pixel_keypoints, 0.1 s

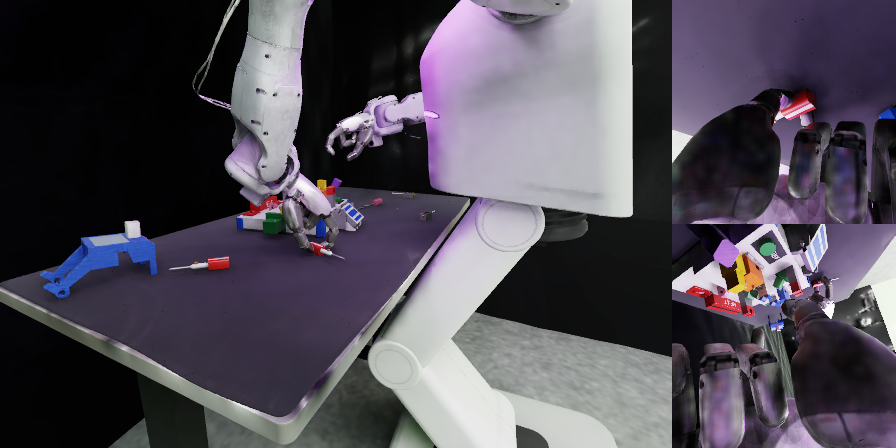R 15 -197 990, -29 92 -26, 96 29 -6, 36, tips -41 -72 200, -38 -116 199, -18 -75 99, 1 -78 90, 19 -87 80. L -41 51 707, 0 97 26, 67 -19 71, 16, tips -41 84 194, -40 109 195, -17 75 101, 3 76 93, 21 82 84. Camera 243, 0 -97 -26

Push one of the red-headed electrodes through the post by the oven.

R517346500495393500515403500t500499500i500500500 L480451500485535497475539503i500501500r500500500
